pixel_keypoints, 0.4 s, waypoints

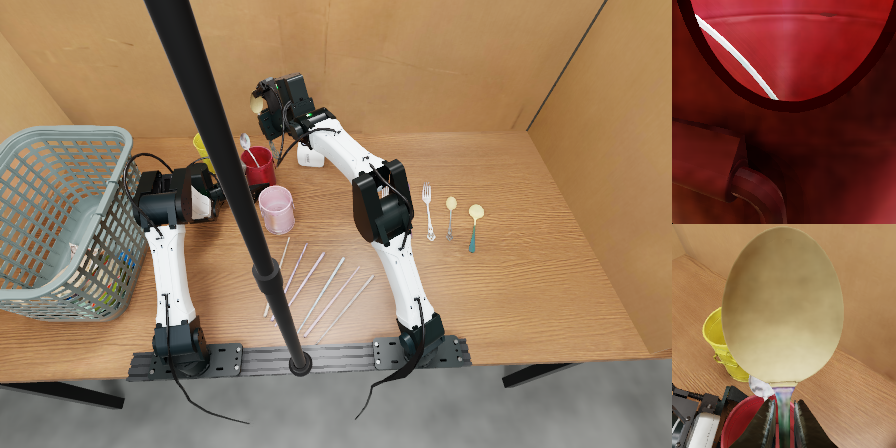R -190 -275 903, -65 -25 71, 70 -55 45, 9. L -242 -146 1076, 78 -42 46, 61 65 -45, 89. Camera 852, 1 -55 -84

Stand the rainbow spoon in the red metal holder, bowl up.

R436361552405353532410348527 L387452500431445502415416498
